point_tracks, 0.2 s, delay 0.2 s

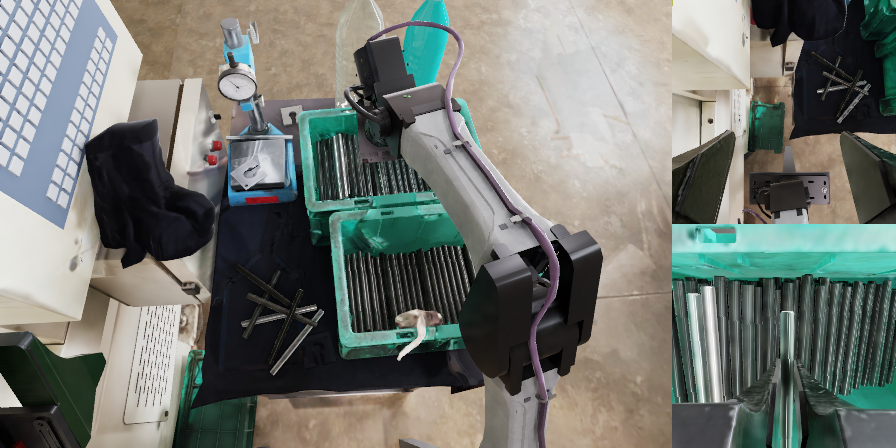R 70 -126 696, -5 -15 99, 99 -10 4, 10. L -246 115 318, -4 -47 88, 100 -4 2, 87. Camera 706, 0 -44 -90
0: (387.5, 151.2, 0.577)
1: (367.0, 153.9, 0.695)
2: (383.7, 152.4, 0.696)
10: (-107.8, 538.4, 0.212)
11: (100.9, 362.0, 0.319)
12: (-32.2, 367.7, 0.317)

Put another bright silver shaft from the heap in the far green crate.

0: (387.7, 149.9, 0.597)
1: (369.4, 151.5, 0.714)
2: (380.2, 150.5, 0.715)
10: (-107.8, 538.1, 0.212)
11: (101.0, 361.7, 0.319)
12: (-32.2, 367.4, 0.317)
